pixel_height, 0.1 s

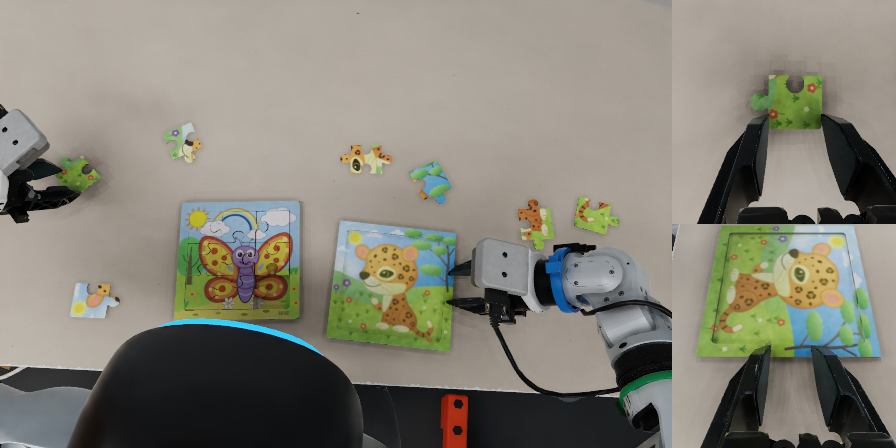R 142 657 138, -74 67 9, 12 0 99, 31. L -334 642 265, 42 82 38, 69 -1 -72, 38. Camera 672, 0 95 31, 100 0 0

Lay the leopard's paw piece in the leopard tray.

R457294007497500499499 L083189042500510500496
